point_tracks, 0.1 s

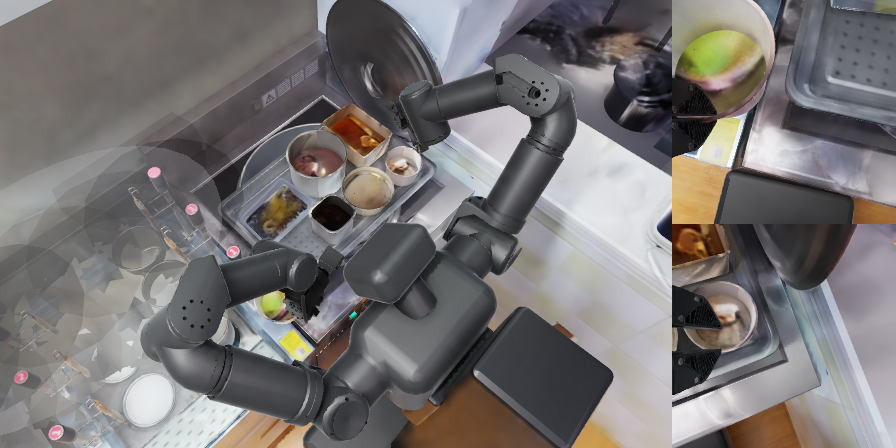R 237 -217 1345, 22 26 94, 43 84 -33, 20. L -93 217 1198, -15 35 92, 83 55 -8, 3. Camera 1331, 0 -49 -87
0: (418.0, 127.6, 1.232)
1: (416.9, 141.3, 1.351)
2: (423.8, 152.4, 1.338)
10: (303.0, 301.1, 1.087)
11: (302.8, 313.5, 1.197)
12: (295.2, 308.3, 1.199)

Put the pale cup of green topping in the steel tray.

0: (418.0, 127.5, 1.232)
1: (416.9, 141.2, 1.351)
2: (423.8, 152.3, 1.338)
10: (305.6, 289.5, 1.099)
11: (305.7, 302.1, 1.210)
12: (299.7, 296.4, 1.213)
